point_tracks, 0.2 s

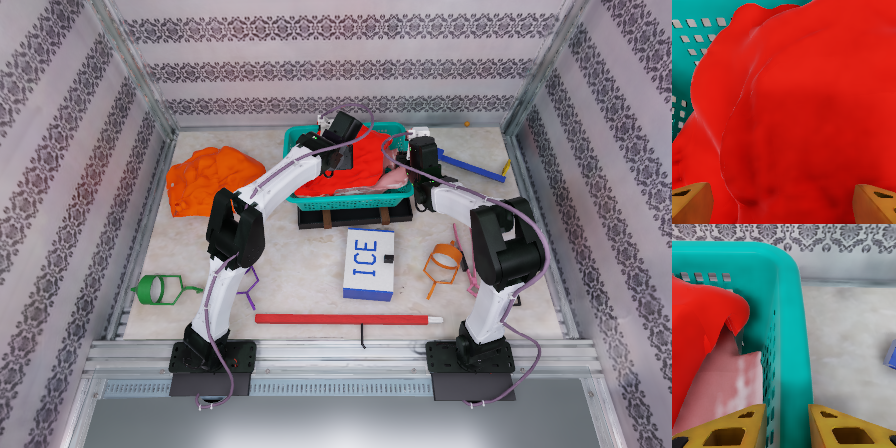R 198 -188 1024, -5 -50 86, 100 -4 4, 16. L -14 -182 1006, -2 -19 98, 100 -4 1, 61. Camera 945, -2 -50 -87
0: (418.4, 172.7, 0.921)
1: (401.4, 156.1, 1.023)
2: (414.4, 155.7, 1.025)
10: (330.8, 157.4, 0.889)
11: (345.6, 156.3, 1.007)
12: (315.8, 157.5, 1.006)

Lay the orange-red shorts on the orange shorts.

0: (418.5, 172.7, 0.921)
1: (404.2, 156.0, 1.024)
2: (411.6, 155.8, 1.025)
10: (331.2, 158.4, 0.916)
11: (345.5, 158.0, 1.034)
12: (316.8, 159.3, 1.034)
